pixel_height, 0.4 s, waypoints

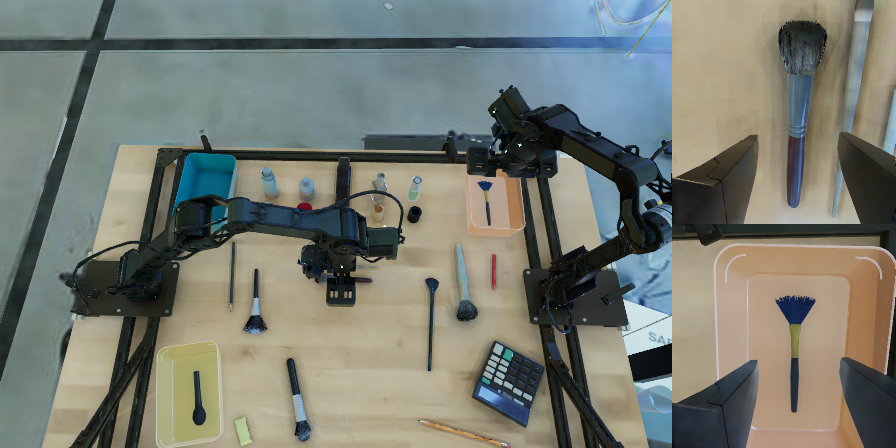R 376 930 547, 1 99 16, 100 0 -4, 43. L 13 999 333, 0 100 0, 3 0 100, 42. Camera 1046, 0 91 41, 100 0 0

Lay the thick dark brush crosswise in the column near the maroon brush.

R500175116500500500501 L337317060501553500501
